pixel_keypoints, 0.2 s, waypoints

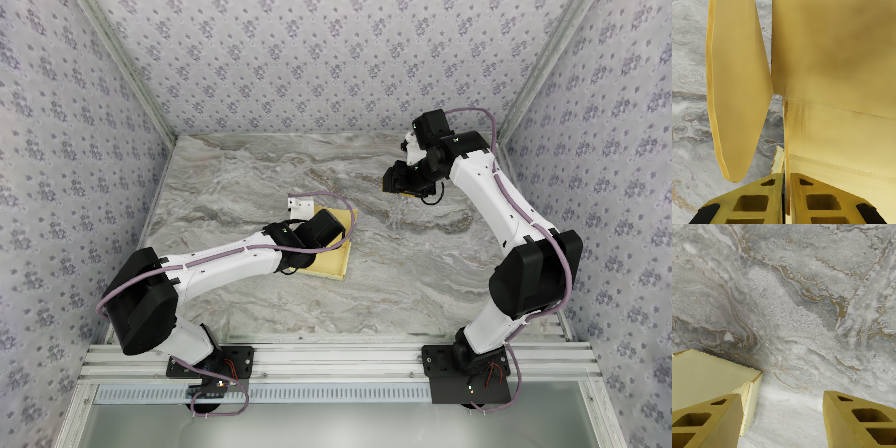R 148 -84 807, -36 21 91, 93 13 34, 39. L -92 18 840, -13 -24 96, 99 -2 12, 1. Camera 855, -1 -50 -86

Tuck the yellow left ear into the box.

R592419499547458472570466484 L470547510472506493467508495
